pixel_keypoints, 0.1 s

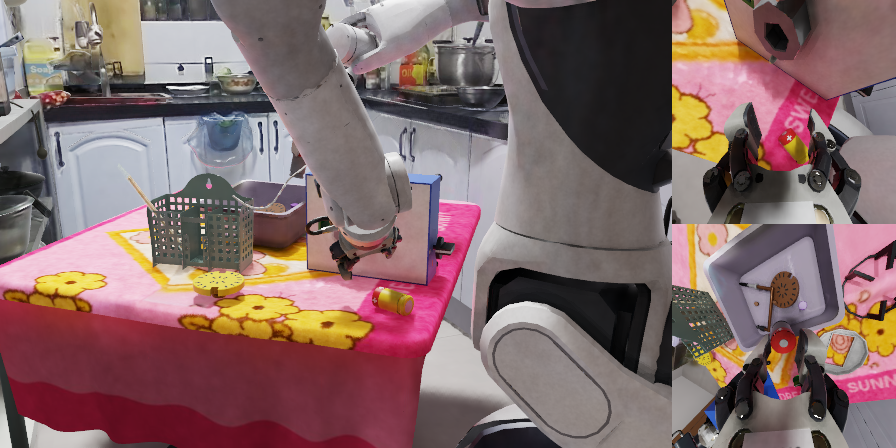R -74 -154 1327, -43 80 41, 63 -5 77, 34. L 48 56 984, 4 39 92, 95 -29 8, 66. Camera 395, 0 -96 -28

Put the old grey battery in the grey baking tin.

R480335500454409510459408491 L539500500559543497512568491
